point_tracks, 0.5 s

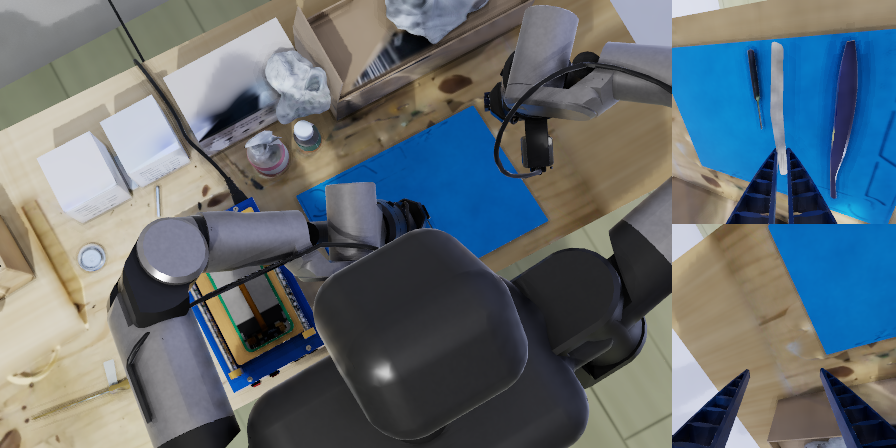R 294 -179 1282, 18 7 98, -98 11 17, 69. L 102 1 1340, 31 -1 95, -83 48 28, 8. Camera 1381, 0 -17 -99
0: (531.2, 89.4, 1.165)
1: (557.5, 103.2, 1.274)
2: (498.0, 110.8, 1.290)
10: (379.8, 225.8, 1.226)
11: (391.9, 229.1, 1.344)
12: (406.9, 220.7, 1.336)

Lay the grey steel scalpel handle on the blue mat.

0: (531.3, 89.4, 1.165)
1: (557.8, 103.2, 1.274)
2: (497.8, 110.9, 1.290)
10: (379.6, 227.2, 1.243)
11: (393.8, 229.0, 1.360)
12: (404.3, 223.1, 1.355)
